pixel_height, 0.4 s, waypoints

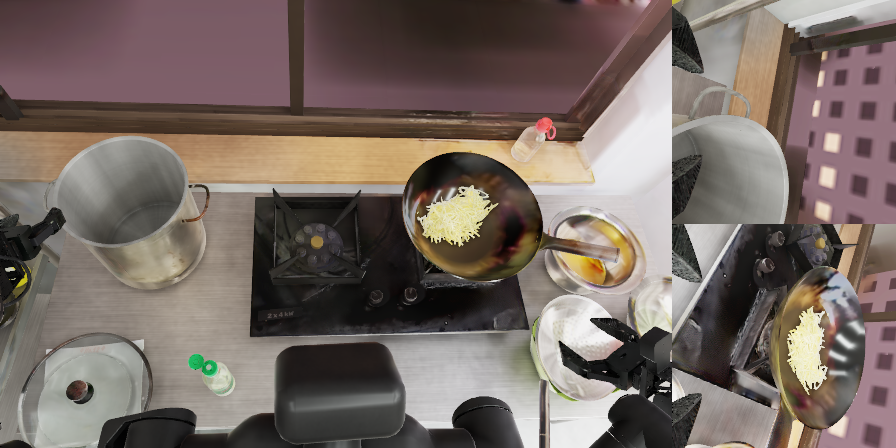R 580 1015 287, -41 58 70, 86 -1 52, 95. L -590 966 506, -14 56 82, 98 -6 21, 74. Camera 1347, 6 89 46, 100 -7 0

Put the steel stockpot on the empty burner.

L049194350495497485501
